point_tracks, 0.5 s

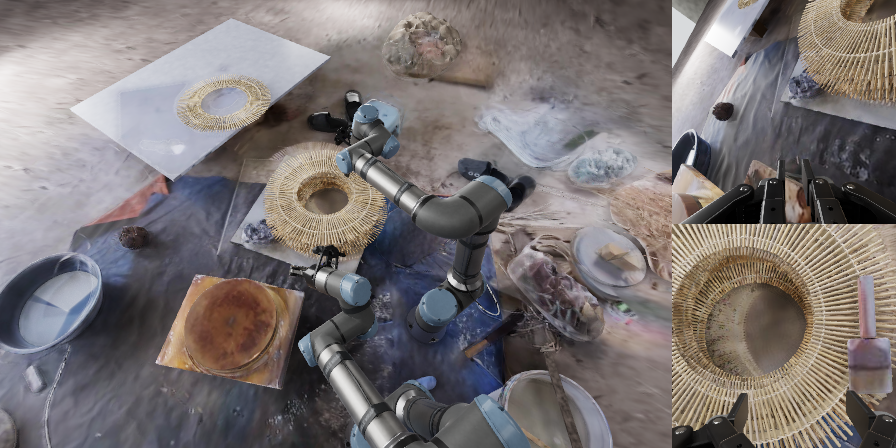R 69 -230 1375, -13 48 87, 57 -68 46, 88. L -133 148 1063, -61 -7 79, 76 22 61, 19. Camera 1284, -1 -55 -83
0: (357.3, 150.8, 1.270)
1: (345.1, 177.6, 1.350)
2: (359.0, 162.3, 1.399)
10: (316.0, 276.0, 0.969)
11: (300.2, 269.8, 1.075)
12: (290.4, 268.2, 1.052)

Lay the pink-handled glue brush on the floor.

0: (355.9, 147.5, 1.305)
1: (345.1, 174.4, 1.384)
2: (358.6, 159.5, 1.433)
10: (321.1, 274.7, 1.009)
11: (305.1, 267.7, 1.114)
12: (296.3, 264.9, 1.091)
